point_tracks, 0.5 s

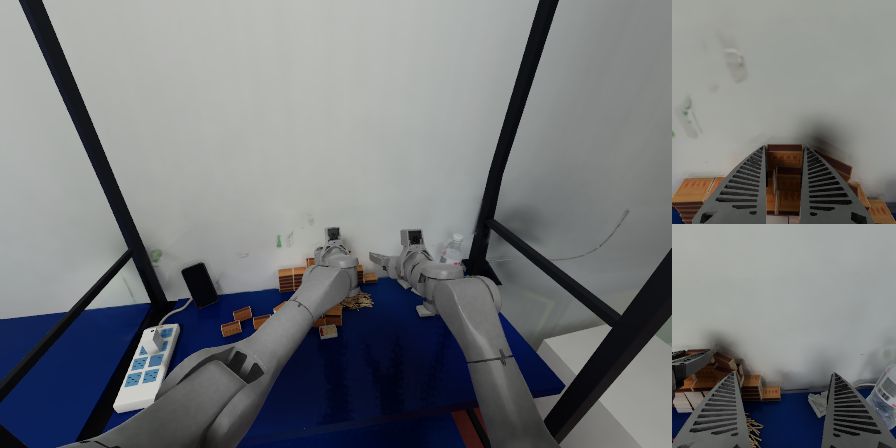R 171 95 832, -8 -6 100, 100 -4 7, 119. L -31 91 930, -14 -6 99, 99 -7 14, 47. Base. Camera 686, 1 -87 -49
0: (404.6, 262.7, 0.712)
1: (369.3, 255.8, 0.827)
2: (413.8, 253.8, 0.837)
10: (331.4, 256.7, 0.812)
11: (336.6, 249.7, 0.935)
12: (317.2, 251.2, 0.926)
base: (0.000, 0.000, 0.000)

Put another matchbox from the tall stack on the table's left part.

0: (404.6, 262.7, 0.713)
1: (369.3, 255.9, 0.827)
2: (413.8, 253.9, 0.837)
10: (330.9, 251.2, 0.793)
11: (336.1, 244.5, 0.916)
12: (316.6, 246.0, 0.907)
base: (0.000, 0.000, 0.001)
